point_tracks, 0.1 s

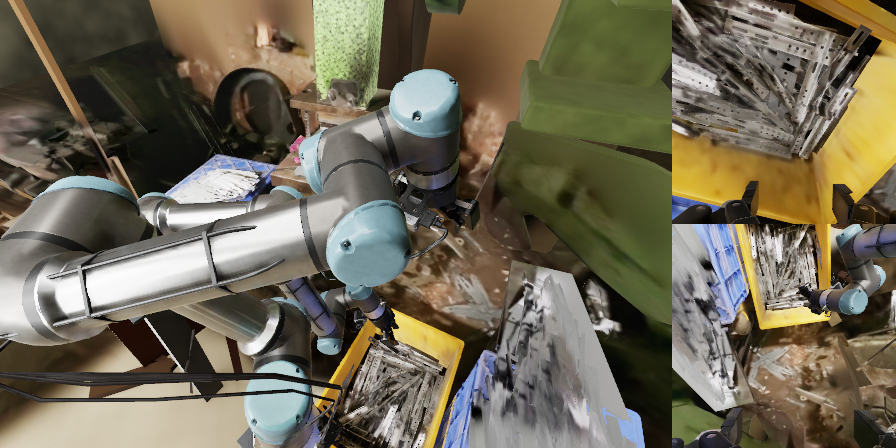R 189 -12 630, 30 39 87, -78 -43 46, 87. L 221 413 1232, 50 68 53, 15 -67 72, 62. Camera 831, 0 -73 -68
0: (433.0, 186.4, 0.525)
1: (462.7, 229.8, 0.605)
2: (410.6, 206.1, 0.654)
10: (381.9, 318.2, 1.168)
11: (395.9, 325.5, 1.262)
12: (395.5, 345.8, 1.202)

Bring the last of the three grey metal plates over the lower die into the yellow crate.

10: (373.4, 294.1, 1.147)
11: (388.5, 302.3, 1.242)
12: (388.9, 322.1, 1.182)
